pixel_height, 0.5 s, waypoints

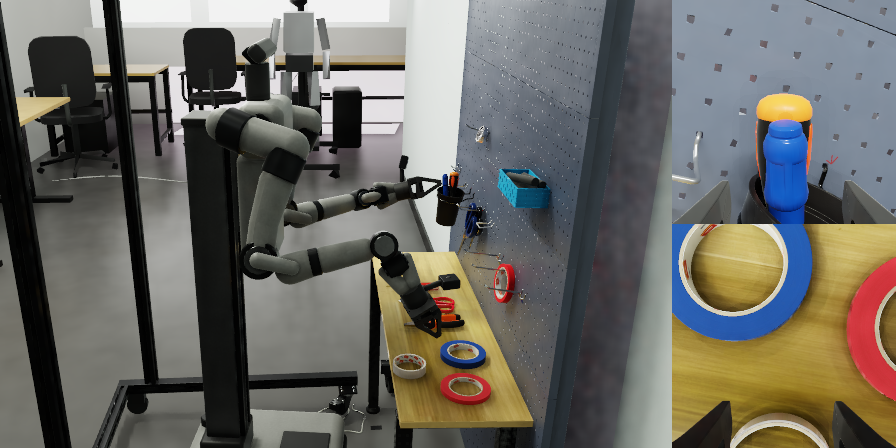R 234 796 1451, 49 87 10, 19 1 -98, 41. L 319 617 2060, 97 -25 -7, -15 -32 -94, 45. Base. Camera 907, 0 34 94, 100 0 0

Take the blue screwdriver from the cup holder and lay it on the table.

R434329110500500500501 L444181299499500499455 B500500500
